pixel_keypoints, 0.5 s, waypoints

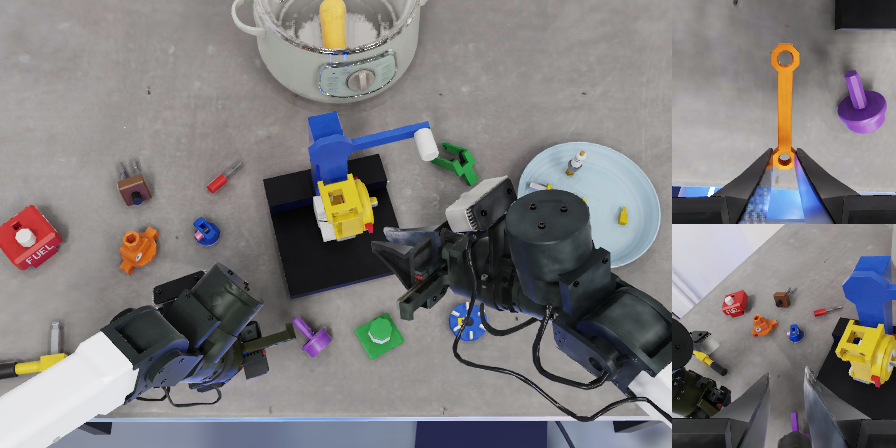R 52 20 669, -76 -21 62, 64 -42 64, 20. L -106 164 813, 24 23 94, 94 -32 -16, 14. Camera 878, 0 -41 -91

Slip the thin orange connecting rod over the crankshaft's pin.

R606622413499613461535592461 L382708444467679425454672434
